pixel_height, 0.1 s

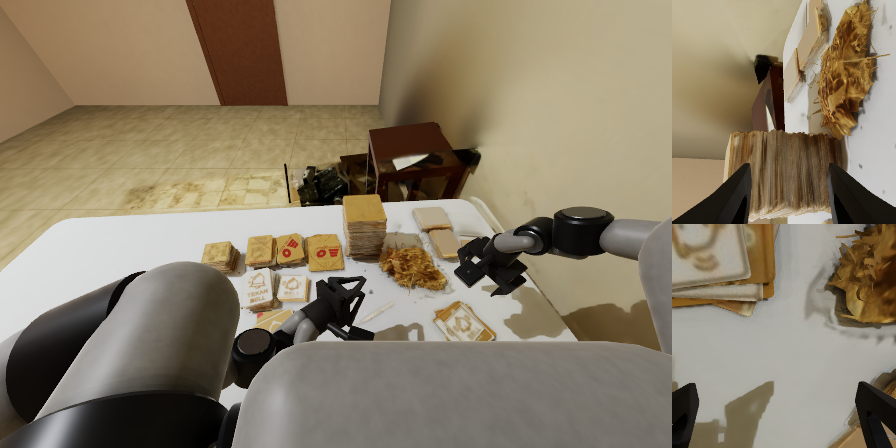R 347 509 303, 0 100 0, -49 0 87, 83. L 51 457 249, 75 20 63, 0 95 -31, 40. Base. Camera 594, 0 72 69, 100 0 0

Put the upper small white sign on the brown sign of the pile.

R479278086500500500501 L360288137500500500501
